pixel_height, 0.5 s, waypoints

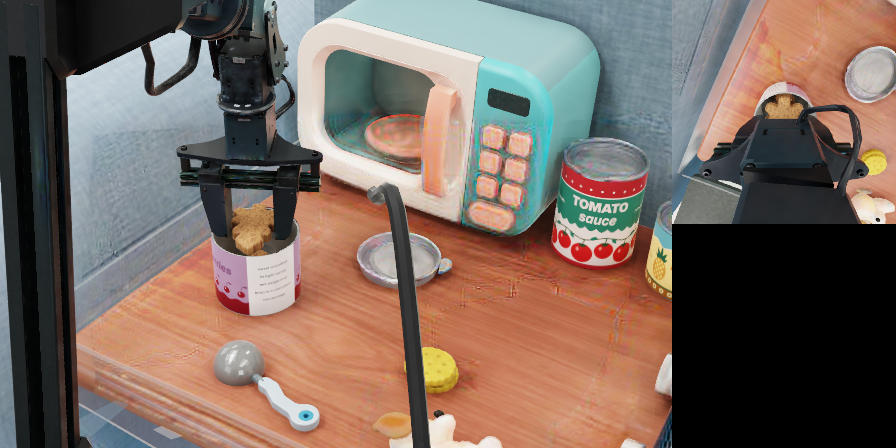R -60 428 629, 0 100 1, 100 0 -9, 34. Camera 495, 0 57 82, 100 0 0

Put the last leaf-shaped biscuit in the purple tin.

R253223063499500500513
